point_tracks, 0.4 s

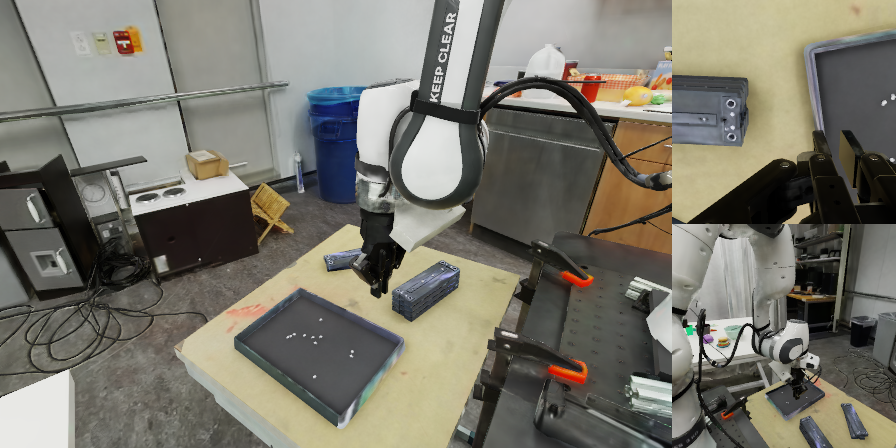R 78 115 627, 2 88 47, -73 33 -60, 15. Camera 398, -4 -88 -47
0: (382.3, 230.0, 0.570)
1: (385.6, 283.8, 0.637)
2: (372.7, 292.6, 0.616)

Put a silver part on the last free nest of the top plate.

0: (321.3, 274.1, 0.516)
1: (333.7, 328.0, 0.582)
2: (317.4, 339.7, 0.561)
